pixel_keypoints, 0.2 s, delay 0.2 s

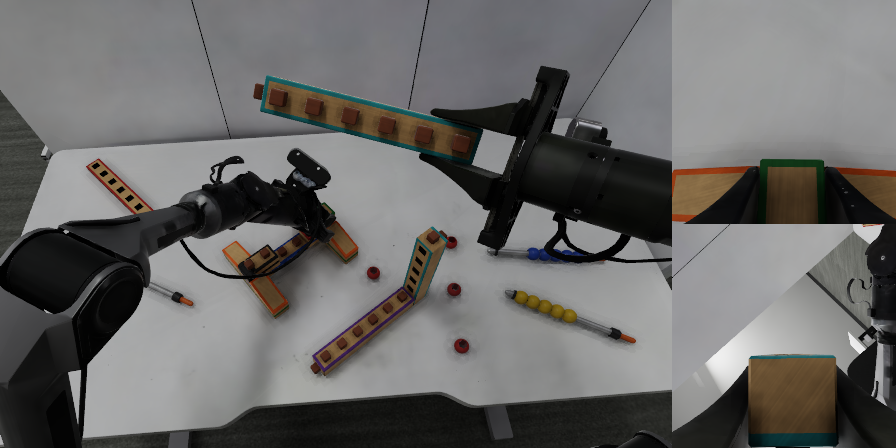R 95 -76 378, -79 -36 50, -23 92 31, 31. L -25 -19 769, 49 6 87, 65 63 -41, 31. Camera 704, -1 -54 -84

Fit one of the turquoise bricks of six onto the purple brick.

R753436500610356513603389487 L447476504490493512483482495
